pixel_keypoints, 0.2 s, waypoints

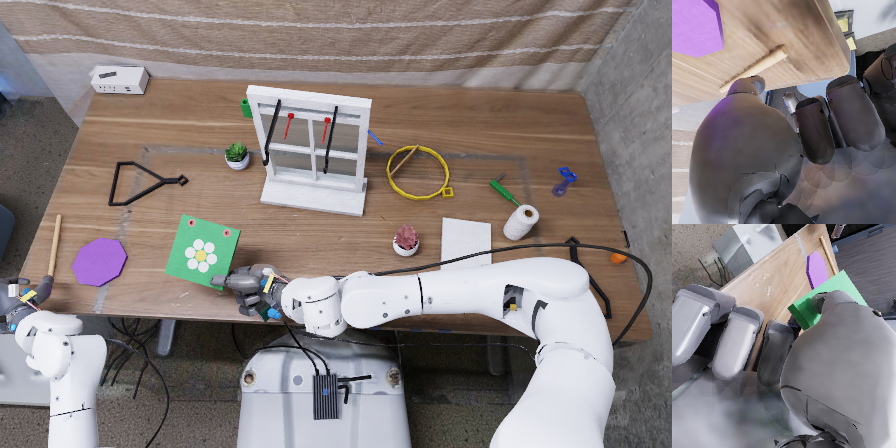R -247 113 839, -100 5 7, -8 -21 -97, 6, tips -31 -157 227, -28 -169 228, -14 -149 135, 6 -152 126, 27 -155 120. L -671 129 939, -10 -14 98, -98 16 -8, 28, tips -40 148 231, -41 183 231, -9 138 133, 10 140 129, 36 142 125. Camera 947, 0 -45 -89

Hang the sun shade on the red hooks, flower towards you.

R460546511405555512401556519t500501500i500500500 L166611500192588501211583500t500500500i500500500
